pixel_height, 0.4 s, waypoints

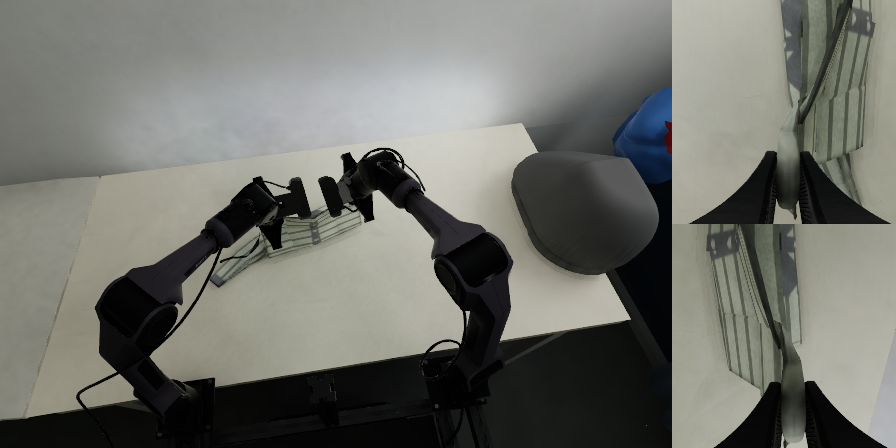R 18 768 541, -25 89 37, -33 -44 84, 12. L -163 769 482, -3 89 46, 28 45 -85, 11. Camera 968, -1 86 51, 100 2 0

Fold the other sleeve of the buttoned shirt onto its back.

R336146334542518509488 L246164323538514506489
